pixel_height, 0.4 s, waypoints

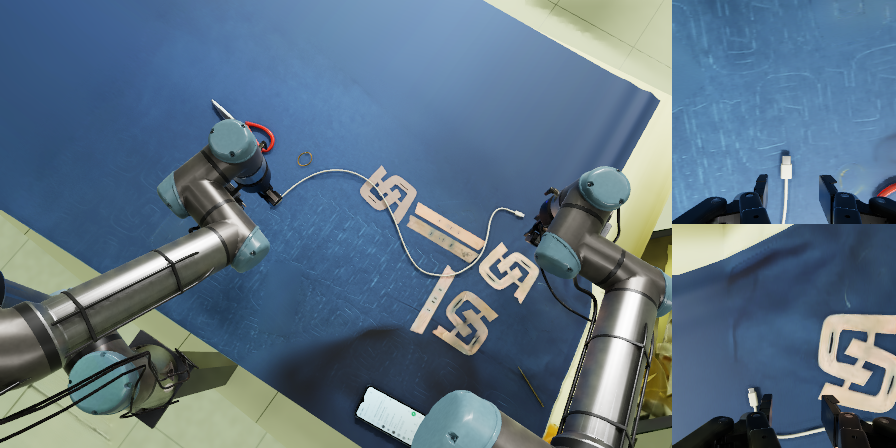R 461 1031 287, 3 100 5, -57 6 -82, 44. L -171 1030 373, 3 100 6, -71 -2 70, 45. Camera 1140, 0 96 28, 100 0 0

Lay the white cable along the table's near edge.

R527209062493475503497 L275194065494504504494
